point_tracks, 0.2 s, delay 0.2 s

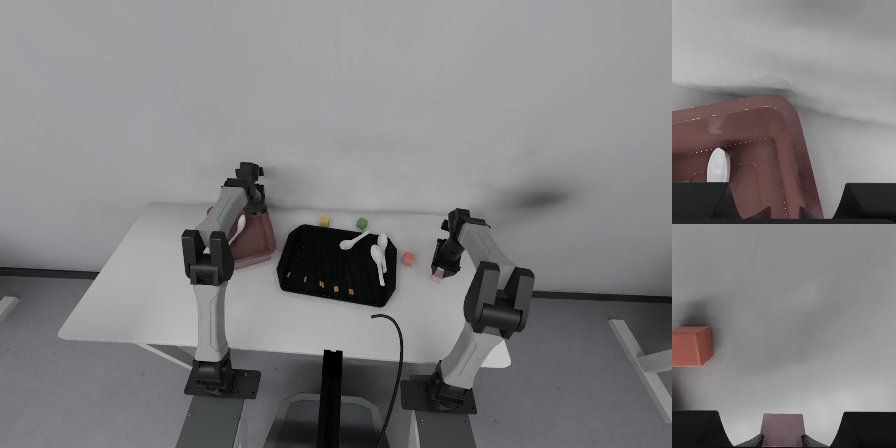R 342 173 897, 1 53 85, 92 34 -22, 25. L -296 -42 1020, -10 7 99, 99 -10 11, 23. Camera 883, 2 -62 -78
0: (449.9, 260.8, 0.795)
1: (430.7, 272.8, 0.902)
2: (444.0, 277.8, 0.892)
10: (252.5, 208.9, 0.901)
11: (264.8, 212.4, 1.022)
12: (253.3, 213.5, 1.018)

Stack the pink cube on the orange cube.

0: (433.7, 243.8, 0.825)
1: (418.1, 258.3, 0.930)
2: (428.8, 262.1, 0.922)
10: (266.8, 211.1, 0.863)
11: (283.1, 215.6, 0.981)
12: (271.4, 214.8, 0.984)
